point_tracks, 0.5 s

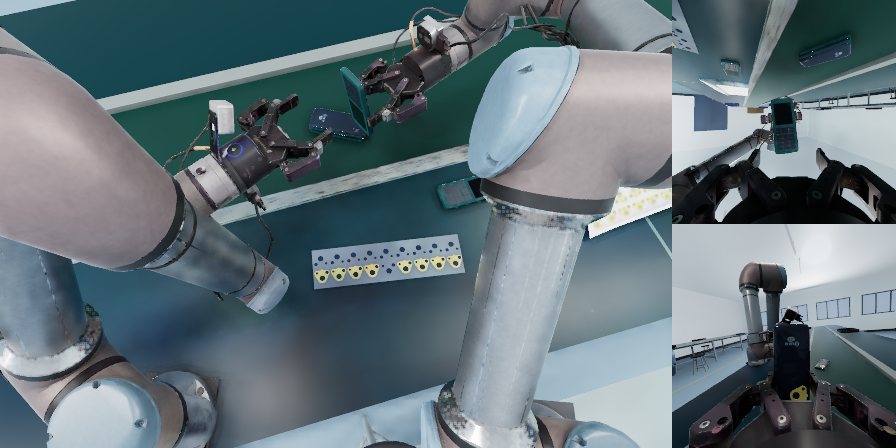R 47 -207 696, -82 58 -6, -54 -72 44, 58. L -35 -179 625, 78 -59 22, -63 -70 33, 88. Camera 748, -3 -39 -92
0: (414.9, 74.0, 0.704)
1: (374.5, 123.1, 0.679)
2: (350.2, 98.1, 0.713)
10: (254.1, 155.2, 0.599)
11: (294.8, 95.1, 0.643)
12: (335.2, 135.3, 0.607)

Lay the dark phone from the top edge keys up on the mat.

0: (397.6, 74.0, 0.704)
1: (355.7, 115.8, 0.670)
2: (340.4, 101.6, 0.684)
10: (254.0, 155.1, 0.599)
11: (294.8, 95.1, 0.643)
12: (335.1, 135.2, 0.607)
